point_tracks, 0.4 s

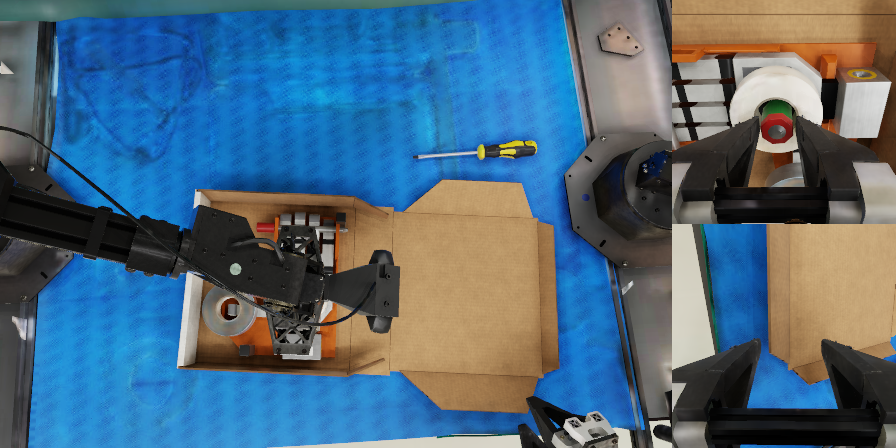R 251 252 668, -32 -45 83, 3 -88 -47, 45. L -48 96 704, 1 21 98, -4 98 -21, 23. Camera 771, 0 -21 -98
0: (602.7, 506.5, 0.568)
1: (527.5, 439.0, 0.683)
2: (538.1, 403.2, 0.653)
10: (292.1, 287.0, 0.587)
11: (299.8, 311.4, 0.700)
12: (301.6, 279.5, 0.709)

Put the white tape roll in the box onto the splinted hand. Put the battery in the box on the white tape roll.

0: (602.7, 506.5, 0.568)
1: (527.4, 439.2, 0.683)
2: (538.2, 403.0, 0.652)
10: (292.9, 287.8, 0.595)
11: (299.3, 302.7, 0.711)
12: (300.1, 287.9, 0.715)
